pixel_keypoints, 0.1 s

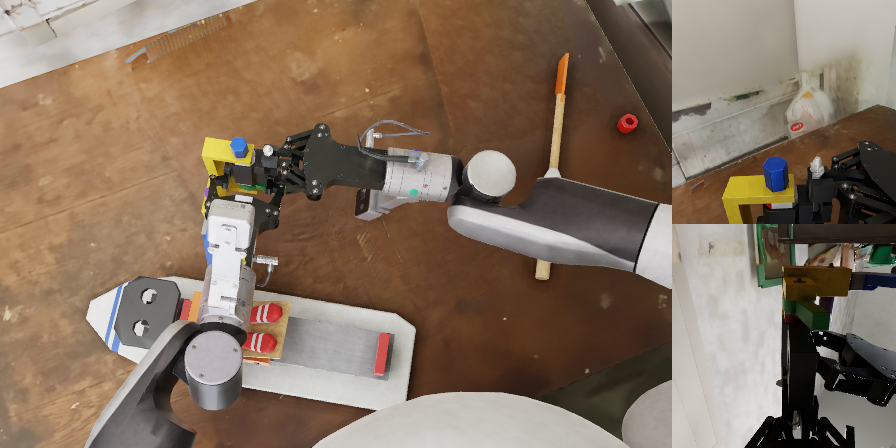R -75 -80 835, -99 -12 -6, -10 95 -28, 6. L -108 -58 877, 8 -84 54, 99 13 6, 46. Camera 979, 0 -28 -96

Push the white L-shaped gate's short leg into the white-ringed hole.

R537415494438387500436411502 L399555499422431498405428501
